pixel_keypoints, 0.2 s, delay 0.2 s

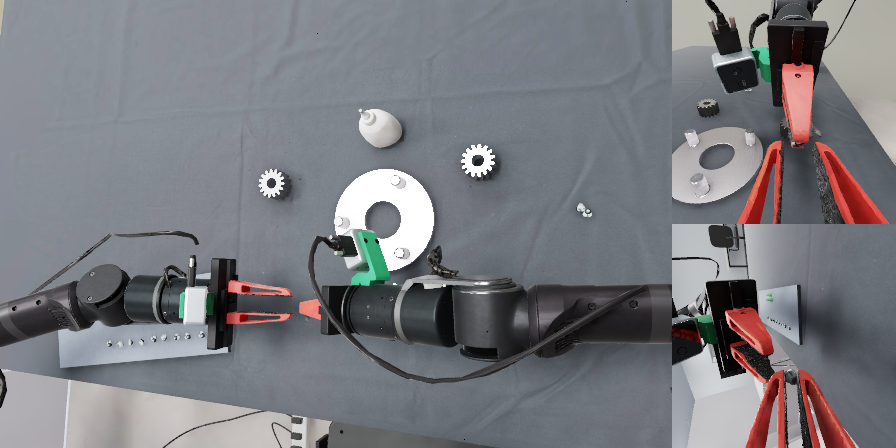R -30 101 643, -73 4 68, 68 8 73, 8. L -65 96 653, 97 1 -22, -3 100 -8, 20. Camera 703, -36 -8 -93

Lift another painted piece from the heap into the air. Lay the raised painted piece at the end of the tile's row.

R556638499469627504481625495 L368614499458642499460598498
